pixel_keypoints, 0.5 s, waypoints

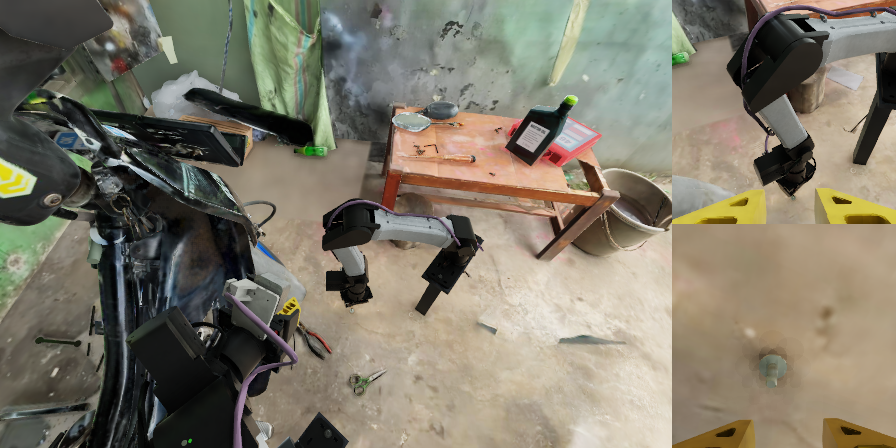R 66 281 1131, -1 58 81, 97 -21 16, 25. L -80 121 491, 43 -42 80, 89 37 -28, 18. Camera 1151, 0 -58 -81

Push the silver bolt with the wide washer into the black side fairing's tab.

R520596500514618501523615499 L399708483463624481445610480
